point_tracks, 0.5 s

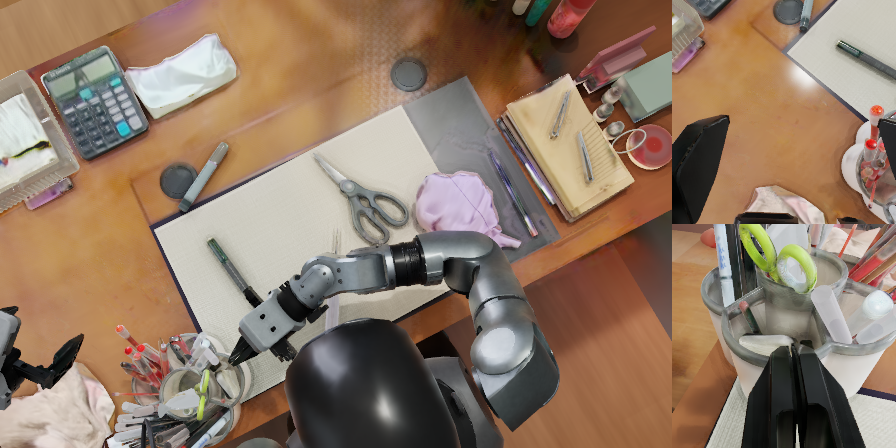R -137 184 831, -71 68 20, -66 -73 15, 0. L -339 121 702, 25 -45 86, 93 37 -8, 81. Camera 944, 0 -19 -98
0: (297.4, 301.0, 0.807)
1: (241.4, 363.6, 0.830)
2: (232.1, 352.4, 0.833)
10: (-36.1, 400.2, 0.600)
11: (83.1, 344.6, 0.698)
12: (5.9, 311.3, 0.706)

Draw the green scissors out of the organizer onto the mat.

0: (295.1, 293.9, 0.817)
1: (240.9, 354.7, 0.844)
2: (232.0, 343.6, 0.847)
10: (-36.1, 400.3, 0.600)
11: (83.4, 344.7, 0.698)
12: (5.4, 311.2, 0.706)
